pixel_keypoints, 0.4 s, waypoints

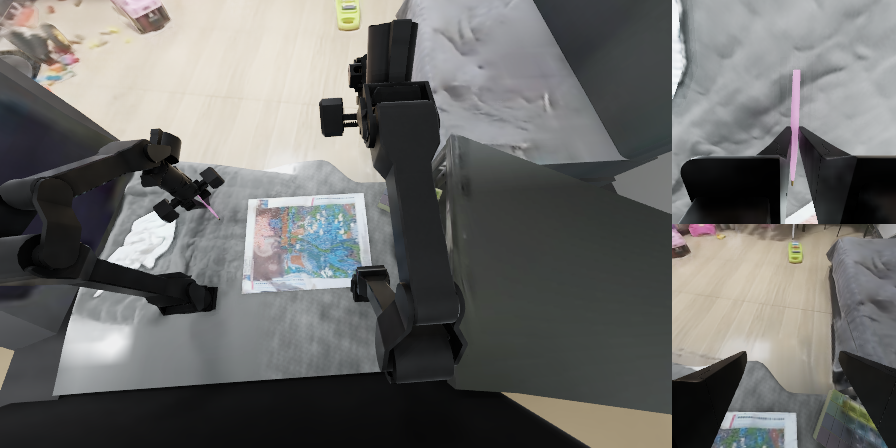R 61 -237 443, -5 -54 84, 100 -8 1, 86. L -408 -60 656, 1 33 94, 71 -67 23, 5. Camera 645, 0 -31 -95

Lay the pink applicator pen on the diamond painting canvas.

L374451431399478441394481445
